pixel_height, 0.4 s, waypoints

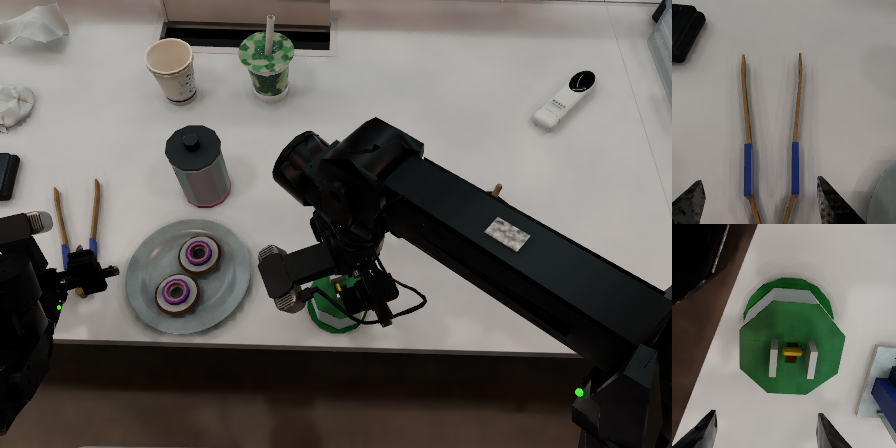R 29 602 247, -1 100 1, -37 -2 93, 49. L -362 657 293, -22 56 80, 96 0 27, 57. Camera 737, 2 88 47, 100 -2 0

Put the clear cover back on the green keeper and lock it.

R359279146499501499501 L058258080500500500499
